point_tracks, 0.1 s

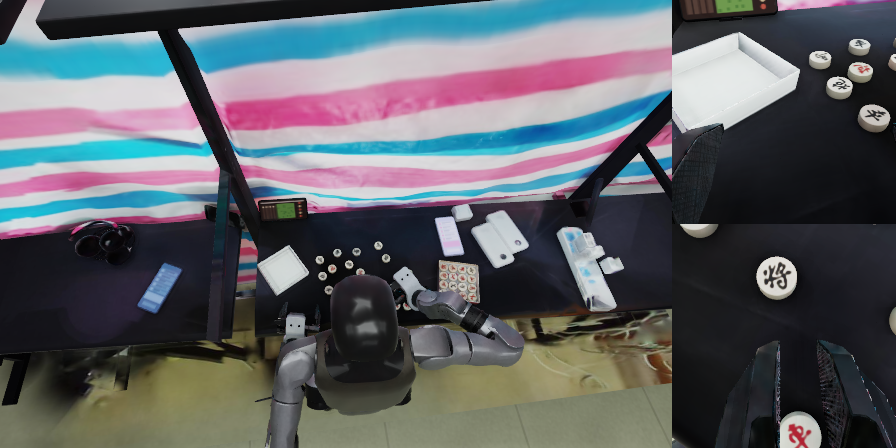R 183 198 1049, -36 -4 93, 78 -56 28, 16. L -96 233 1003, 8 -70 71, 100 8 -3, 82. Camera 1071, -2 -47 -88
0: (421.5, 300.3, 0.937)
1: (393.3, 294.4, 1.044)
2: (402.1, 287.1, 1.054)
10: (295.5, 346.0, 0.919)
11: (320.1, 307.6, 1.002)
12: (284.4, 304.4, 1.005)

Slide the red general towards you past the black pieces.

0: (416.3, 294.1, 0.932)
1: (384.4, 287.4, 1.031)
2: (392.4, 279.2, 1.043)
10: (295.4, 346.0, 0.919)
11: (320.1, 307.6, 1.002)
12: (284.3, 304.4, 1.005)
